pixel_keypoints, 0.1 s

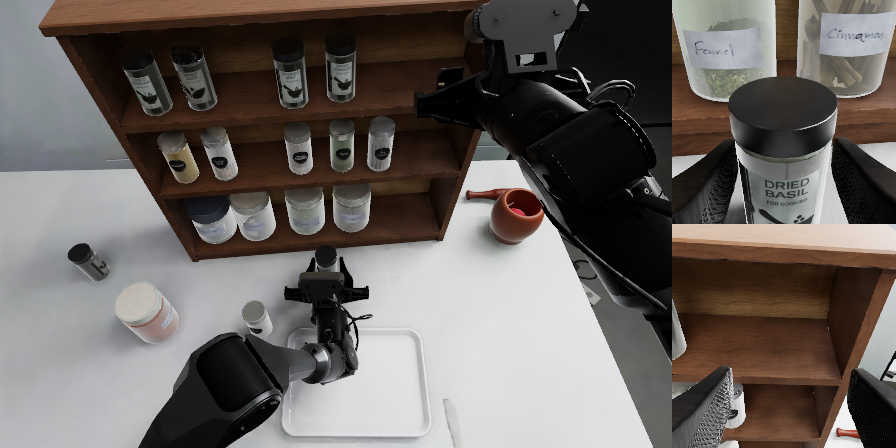R 157 -165 451, -3 -57 82, 100 -9 -2, 63. L -17 85 834, 1 -70 71, 100 -1 -2, 51. Camera 778, -2 -58 -81

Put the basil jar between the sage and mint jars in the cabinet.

R683336500601286500678276500 L489633503499560504485560503
